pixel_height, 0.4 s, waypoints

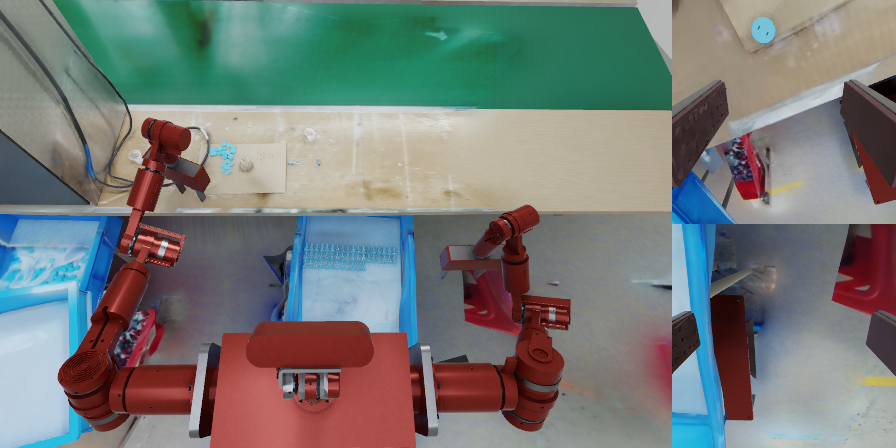R 382 1070 336, 1 100 -3, 100 -1 3, 94. L -418 1017 569, -1 100 0, 92 1 -39, 64. Camera 1315, 2 91 42, 100 -2 0

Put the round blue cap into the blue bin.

R460274245 L197187279501500499499
